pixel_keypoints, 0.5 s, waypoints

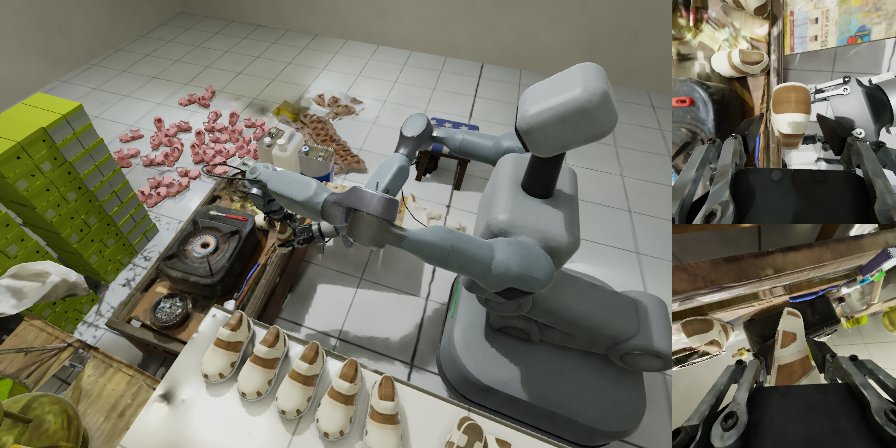R -188 62 1220, -93 28 25, -7 52 -85, 47. L -175 17 1200, 6 45 89, 95 24 -18, 73. Camera 1093, 0 -64 -77

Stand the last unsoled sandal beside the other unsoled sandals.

R478512501447524487445529517 L443485506455510510444507501
